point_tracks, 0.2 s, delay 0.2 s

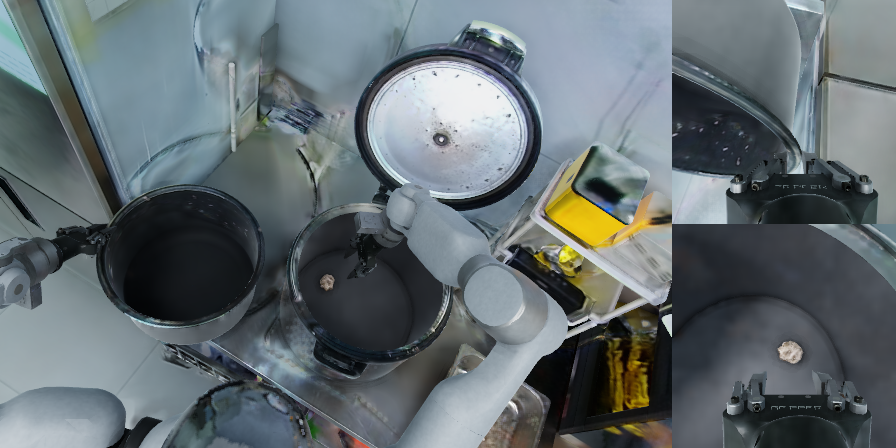R 30 111 1140, -43 48 77, -12 -87 47, 55. L -524 9 1027, 20 -29 94, -95 -30 11, 18. Camera 1196, 19 -50 -85
0: (370.2, 246.6, 1.047)
1: (349.6, 280.7, 1.122)
2: (345.7, 253.8, 1.158)
10: (70.4, 245.3, 0.914)
11: (102.5, 225.5, 1.029)
12: (117.2, 230.5, 1.025)

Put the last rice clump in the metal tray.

0: (356.6, 254.2, 1.095)
1: (337.2, 286.6, 1.169)
2: (333.8, 260.6, 1.205)
10: (70.2, 245.6, 0.915)
11: (105.6, 227.4, 1.029)
12: (113.3, 230.0, 1.027)
